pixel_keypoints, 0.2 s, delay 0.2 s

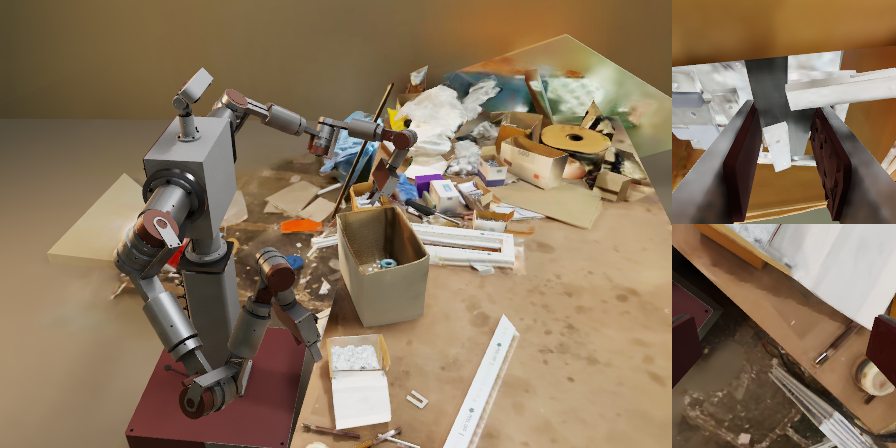R -72 323 1538, 29 80 53, 54 32 -78, 84. L 138 -91 2329, -45 77 45, 16 56 -81, 24. Camera 1311, 0 -83 -56

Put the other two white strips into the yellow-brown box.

R457635500 L550429501536472498534460503
